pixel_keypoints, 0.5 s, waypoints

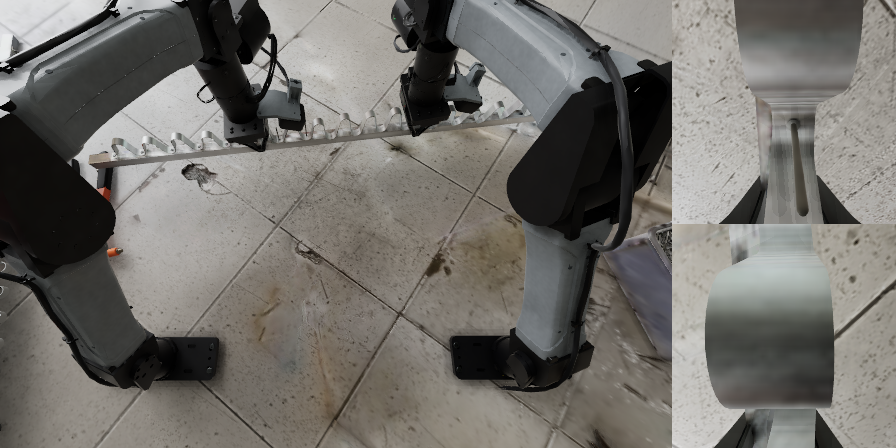R 162 -199 556, 10 29 95, 14 94 -30, 23. L -148 -160 533, 6 31 95, 15 94 -32, 19. Camera 547, -1 -30 -95

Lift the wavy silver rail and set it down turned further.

R577322564570373546570392552 L400325623425392603426376593
